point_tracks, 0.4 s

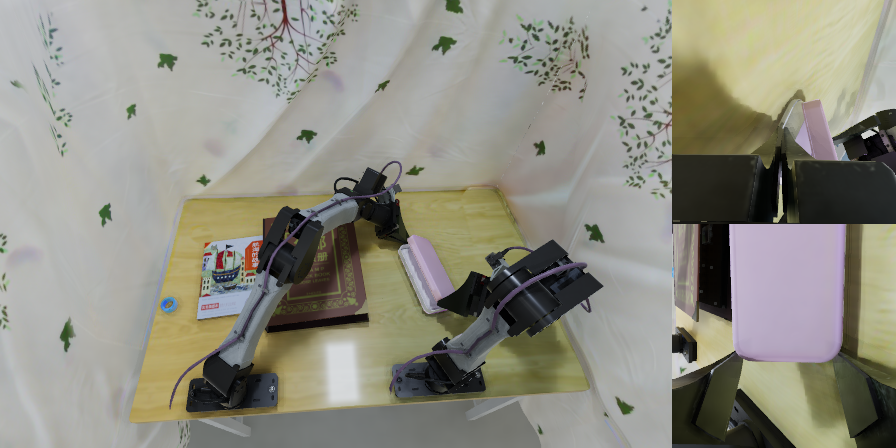R 282 194 898, -68 -15 72, 68 25 69, 82. L 200 43 1034, 82 35 46, 57 -33 -75, 0. Camera 908, -3 -56 -83
0: (501.2, 320.3, 0.812)
1: (441.8, 301.4, 0.863)
2: (461.2, 305.6, 0.933)
10: (374.6, 224.6, 0.979)
11: (410.1, 238.4, 1.027)
12: (405.0, 240.6, 1.042)

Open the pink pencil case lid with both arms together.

0: (503.8, 319.4, 0.818)
1: (447.3, 294.1, 0.850)
2: (457.4, 302.8, 0.929)
10: (373.8, 228.4, 0.990)
11: (408.5, 242.9, 1.038)
12: (403.4, 245.1, 1.053)
